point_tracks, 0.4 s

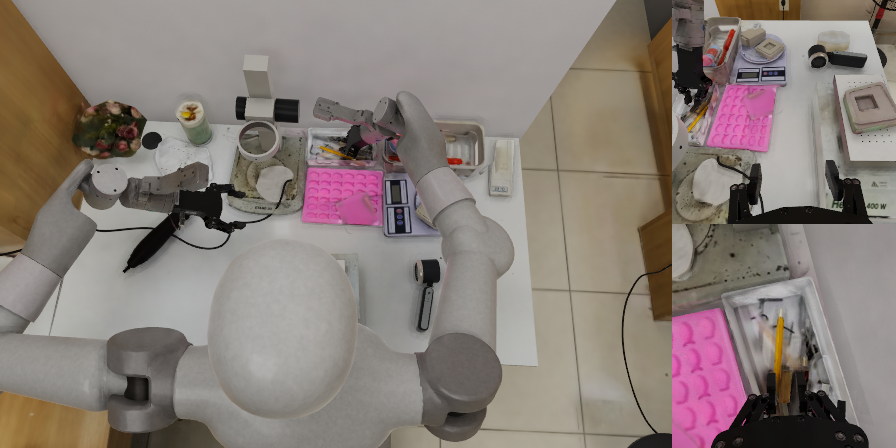R 24 -199 1348, -41 9 91, 27 -94 21, 18. L -202 -29 1095, 83 13 55, 7 94 -34, 61. Camera 1261, 1 -34 -94
0: (367.5, 133.4, 1.239)
1: (343.5, 151.8, 1.344)
2: (347.5, 138.0, 1.352)
10: (179.4, 200.6, 1.030)
11: (237.5, 228.5, 1.082)
12: (237.1, 191.7, 1.109)

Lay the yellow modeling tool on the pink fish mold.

0: (366.4, 135.5, 1.243)
1: (339.6, 151.4, 1.345)
2: (347.2, 139.9, 1.357)
10: (179.5, 200.7, 1.030)
11: (237.5, 228.9, 1.082)
12: (237.2, 191.5, 1.110)
